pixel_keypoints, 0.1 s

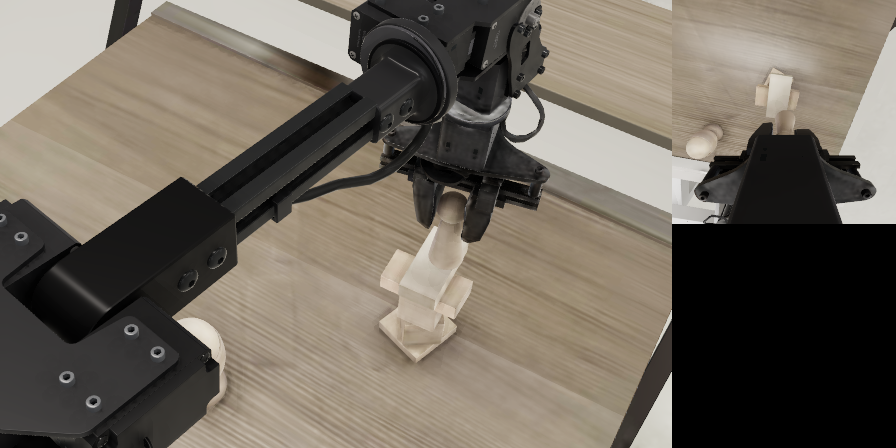R 74 -9 547, -2 62 78, 94 28 -20, 20. Camera 601, 0 -62 -78

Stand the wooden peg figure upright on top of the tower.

R629253532590457523618469531
